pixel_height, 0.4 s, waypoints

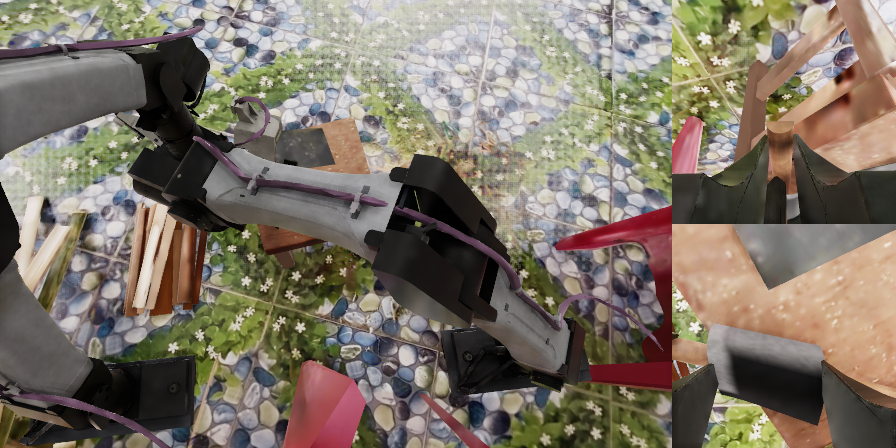R -101 548 231, 19 76 62, 96 -3 -26, 75. L -183 565 268, 1 100 0, 48 -1 88, 18. Camera 832, 4 95 31, 100 -4 0

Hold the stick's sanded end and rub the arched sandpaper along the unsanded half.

R304189328498497502460 L223180264499500502522
